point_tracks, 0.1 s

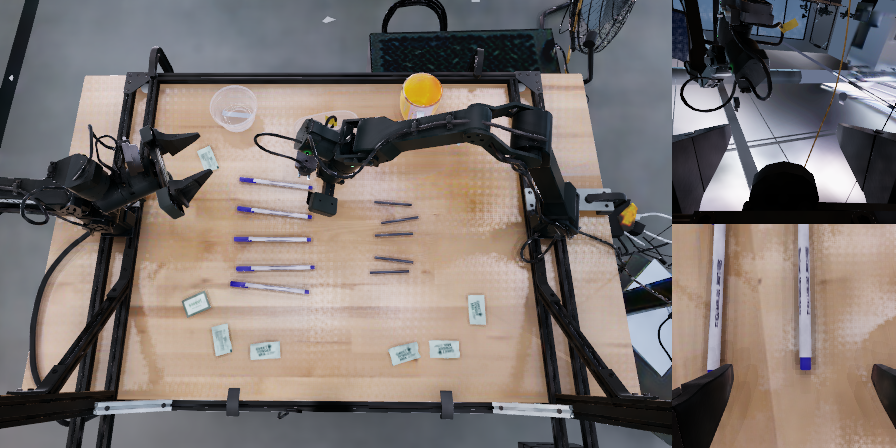R -47 -89 1006, -45 22 86, 13 -94 31, 80. L -244 -123 833, 91 -42 1, -38 -82 43, 80. Camera 972, -1 -31 -95
0: (339.9, 164.3, 0.902)
1: (310.8, 204.1, 0.990)
2: (317.5, 161.8, 1.021)
10: (138.1, 182.7, 0.831)
11: (192.7, 134.5, 0.854)
12: (206.8, 176.5, 0.811)

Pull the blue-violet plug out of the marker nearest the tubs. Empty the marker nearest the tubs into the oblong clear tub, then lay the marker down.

0: (339.5, 163.4, 0.901)
1: (310.4, 203.3, 0.989)
2: (317.2, 161.0, 1.020)
10: (138.8, 182.5, 0.831)
11: (193.8, 134.7, 0.854)
12: (208.0, 177.3, 0.812)
